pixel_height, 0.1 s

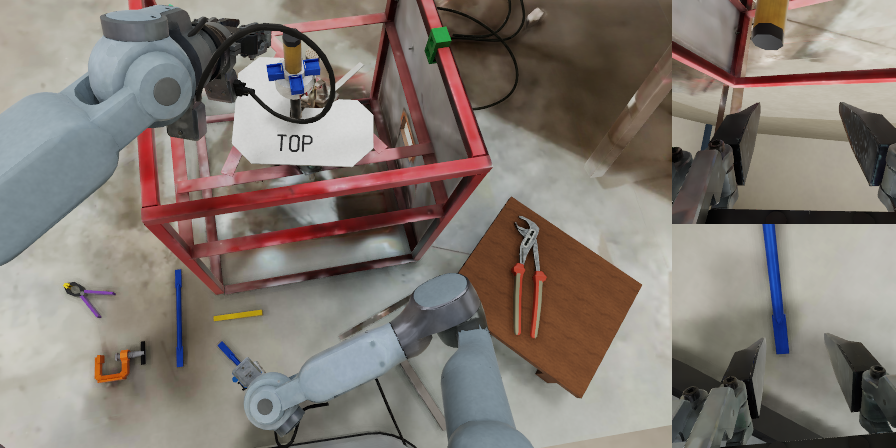R -94 1165 -22, -6 100 1, 71 4 70, 41. L -99 561 512, 25 58 77, -97 12 22, 52. Camera 1297, 4 94 33, 100 -5 0

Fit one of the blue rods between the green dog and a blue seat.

R270404091498498494501 L253025736500500500501
